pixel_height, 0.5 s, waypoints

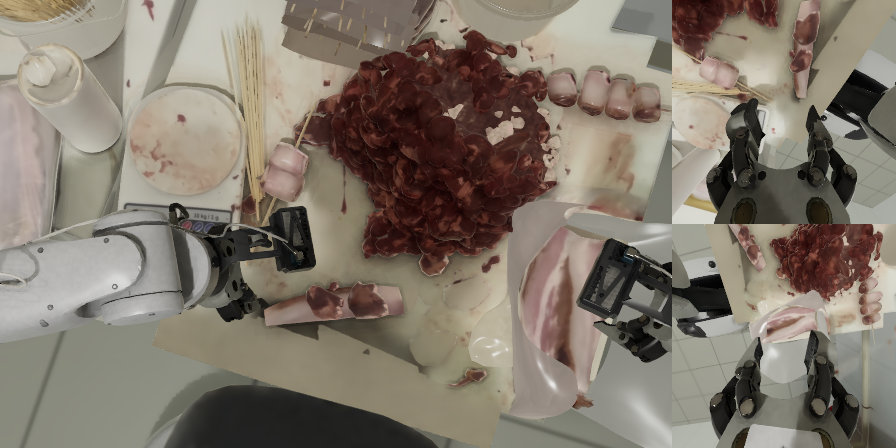R 295 968 84, -44 87 23, 46 0 89, 62. L -98 1091 124, 38 92 8, 20 1 -98, 61. Camera 1222, 0 99 17, 100 0 0

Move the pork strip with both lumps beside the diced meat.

done
